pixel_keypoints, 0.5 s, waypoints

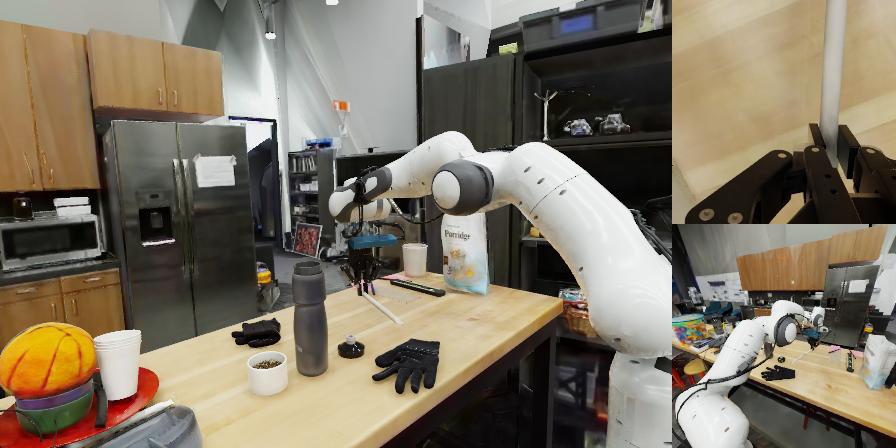R 81 205 1181, 6 100 2, -95 6 -32, 15. Camera 432, -4 -99 -14

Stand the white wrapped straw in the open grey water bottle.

R521470361522528405514530409
